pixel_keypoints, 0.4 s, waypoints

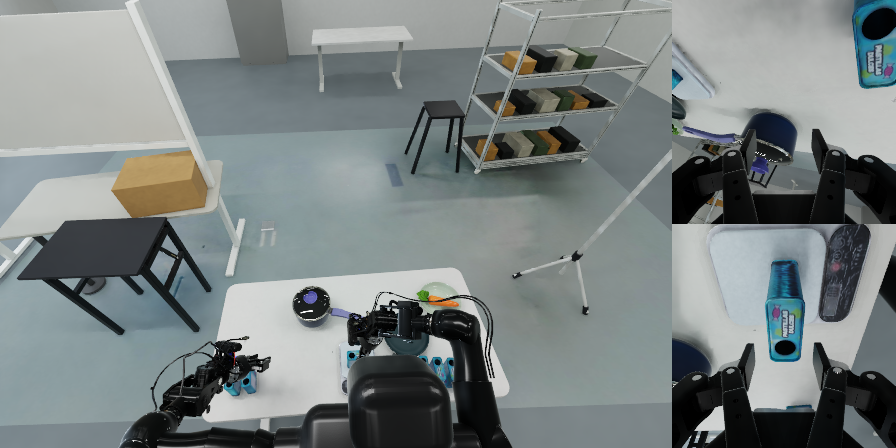R 84 480 1106, -25 67 70, 2 73 -69, 55. L -272 496 1084, 40 17 90, -92 1 40, 56. Camera 1296, -3 -69 -73

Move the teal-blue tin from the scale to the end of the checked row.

R533674516522676518523710511 L404719495417706493432709503
